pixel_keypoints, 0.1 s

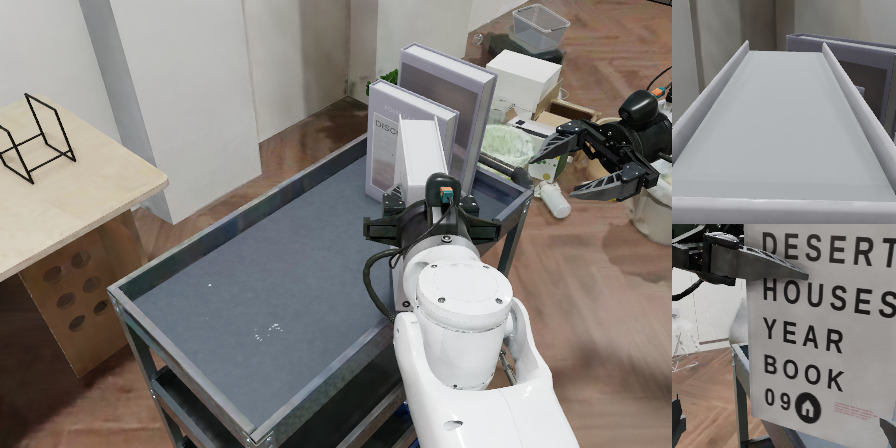R 296 -67 736, -91 38 -15, -38 -61 69, 76. L 105 -39 677, 3 -53 85, 100 2 -2, 47. Camera 678, 0 -74 -67

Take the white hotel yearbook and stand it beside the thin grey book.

R782360507748447492690390490 L601549487616470484599466487
